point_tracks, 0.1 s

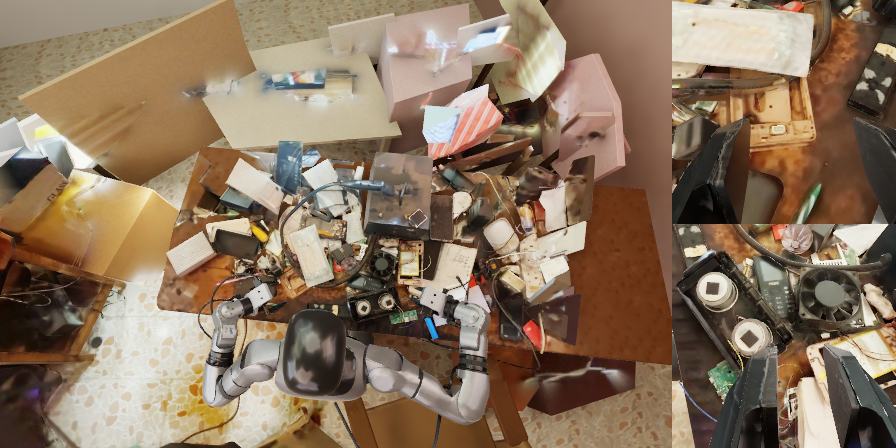R 224 199 925, -64 -16 75, 42 -89 17, 24. L -169 209 992, 72 -19 66, 47 84 -27, 59. Camera 1096, 1 -31 -95
0: (454.5, 309.7, 0.834)
1: (412.8, 302.0, 0.921)
2: (418.7, 287.3, 0.928)
10: (243.7, 307.3, 0.912)
11: (285.5, 305.0, 0.981)
12: (274.5, 281.6, 1.002)

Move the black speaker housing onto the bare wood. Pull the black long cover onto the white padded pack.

0: (450.0, 307.2, 0.842)
1: (408.9, 302.0, 0.928)
2: (413.7, 287.0, 0.935)
10: (249.3, 306.3, 0.916)
11: (289.8, 306.5, 0.986)
12: (280.4, 282.7, 1.008)
